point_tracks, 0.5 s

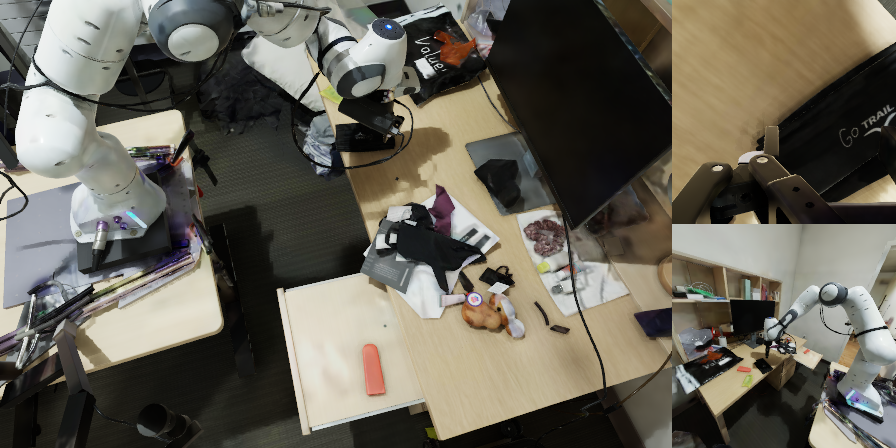R 109 -252 1182, 0 43 90, -84 -49 24, 62. Camera 1024, 0 -45 -89
0: (379.5, 102.7, 1.073)
1: (388.6, 139.2, 1.172)
2: (362.8, 125.8, 1.192)

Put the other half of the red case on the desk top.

0: (375.8, 158.3, 0.979)
1: (388.3, 186.5, 1.085)
2: (357.4, 176.3, 1.097)
